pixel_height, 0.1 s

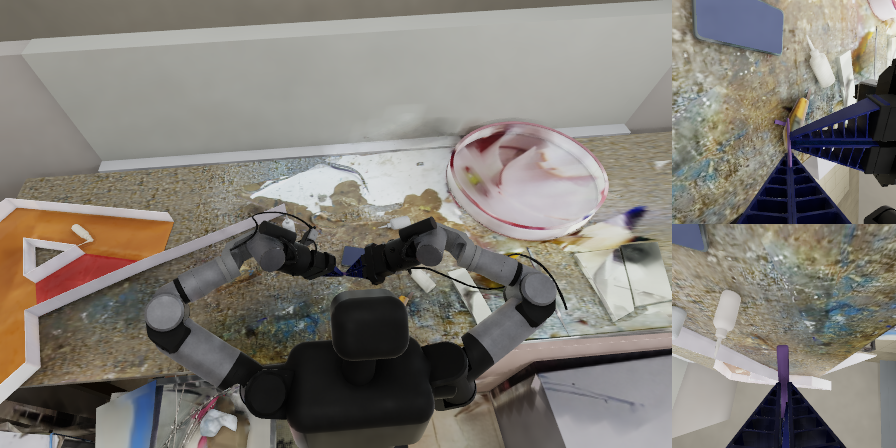R 21 1005 512, -72 69 4, 8 15 -99, 8. L -5 994 504, 69 71 15, 72 -69 -4, 2. Camera 1166, -2 82 57, 100 2 0

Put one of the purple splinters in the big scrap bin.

R349273160500500500522 L341274173500500500498
